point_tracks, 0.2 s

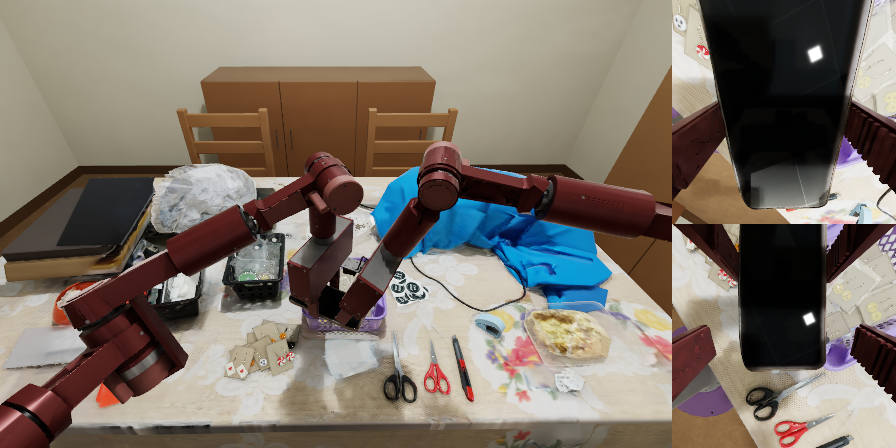R 35 146 621, -33 63 70, 48 -53 70, 91. L -24 154 668, -1 80 59, 48 -52 71, 75. Base. Camera 650, 0 -80 -60
0: (380.5, 265.8, 0.537)
1: (341.0, 320.5, 0.582)
2: (366.0, 280.7, 0.660)
10: (323.5, 254.9, 0.596)
11: (335.5, 283.0, 0.701)
12: (312.2, 314.3, 0.634)
base: (0.000, 0.000, 0.000)

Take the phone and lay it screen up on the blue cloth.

0: (375.2, 272.7, 0.551)
1: (336.9, 325.8, 0.596)
2: (362.1, 285.8, 0.675)
10: (323.4, 254.9, 0.596)
11: (330.9, 289.3, 0.687)
12: (317.6, 307.0, 0.648)
